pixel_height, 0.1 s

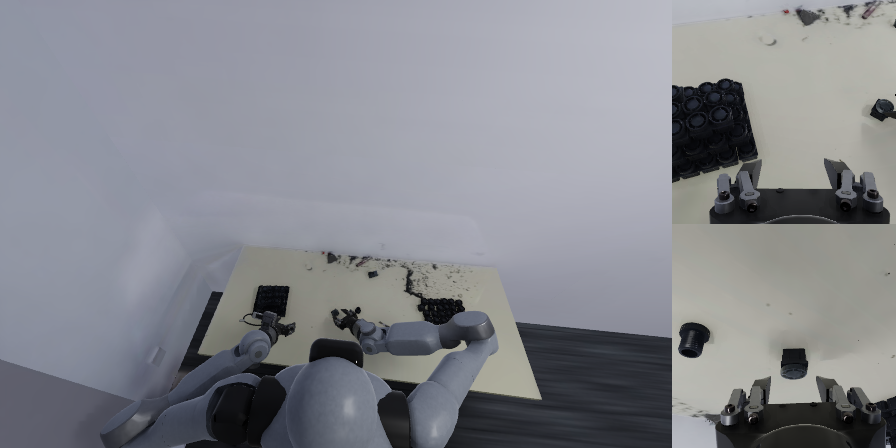R 48 1223 511, -43 67 61, -82 0 -57, 49. L -167 1136 438, 21 79 58, 95 -3 -30, 66. Camera 1266, 3 76 65, 100 -3 0

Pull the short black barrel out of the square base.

R341313062498502502501 L296318124493499503494
